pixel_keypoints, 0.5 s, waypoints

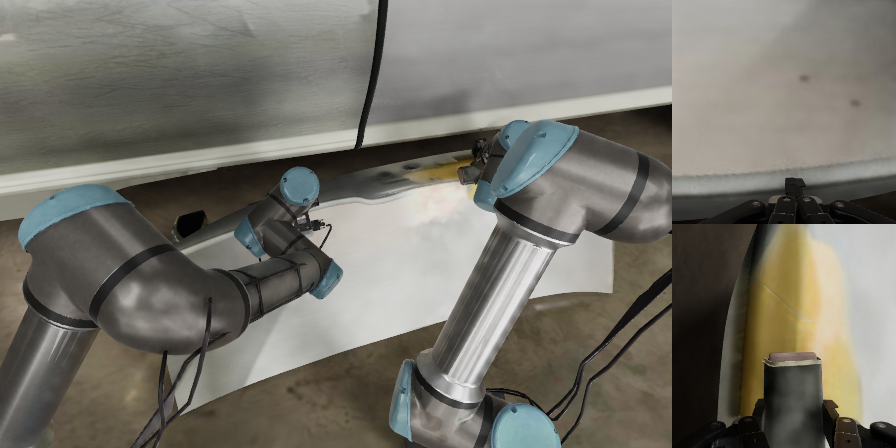R 389 -141 1274, 2 14 99, 21 97 -14, 48. L -115 -36 1188, -16 12 98, -96 21 -18, 0. Camera 1432, 8 -41 -91

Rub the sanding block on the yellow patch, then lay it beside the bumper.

R653406497638417495640432500 L459468502452481501459479502
